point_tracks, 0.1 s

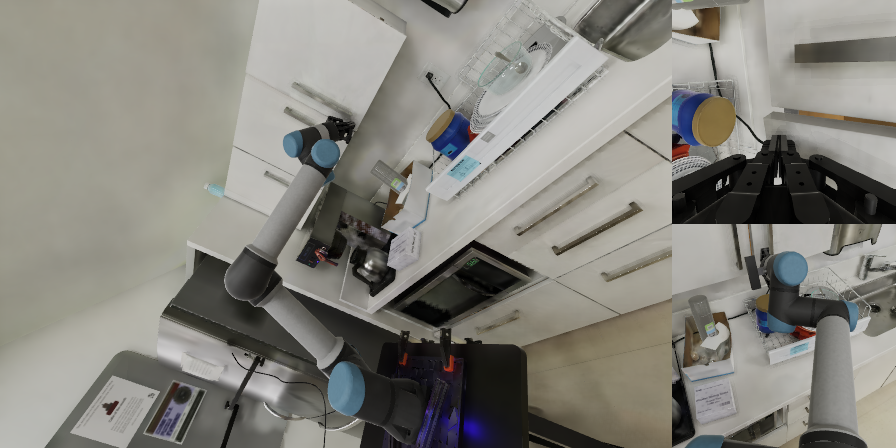R 55 -371 1019, 67 -43 61, -64 -75 17, 1. Camera 551, -89 -43 -16
0: (328.8, 133.0, 0.946)
1: (352.3, 127.8, 1.017)
2: (348.6, 123.9, 1.021)

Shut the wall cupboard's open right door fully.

0: (329.2, 132.8, 0.950)
1: (352.4, 127.5, 1.022)
2: (349.0, 123.9, 1.025)
